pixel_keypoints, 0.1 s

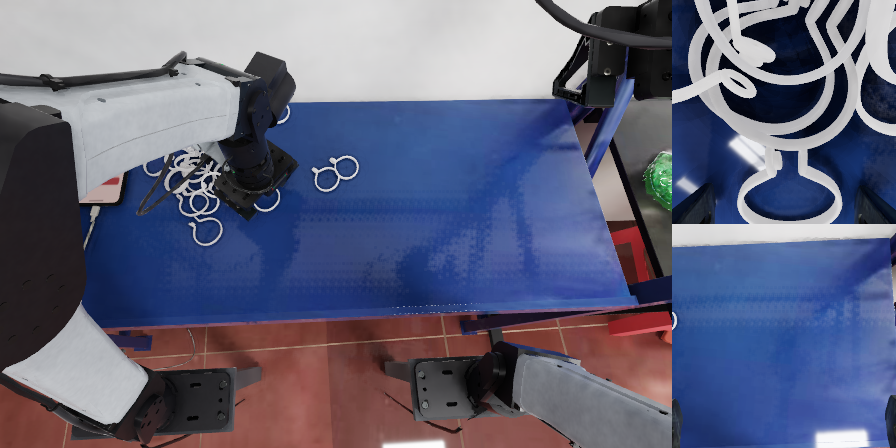R 257 -128 325, -5 -12 99, 100 -1 5, 98. L -119 -47 591, -2 35 94, 60 -74 29, 69. Camera 556, 3 -34 -94

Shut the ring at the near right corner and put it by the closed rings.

L414402500445432499412486502
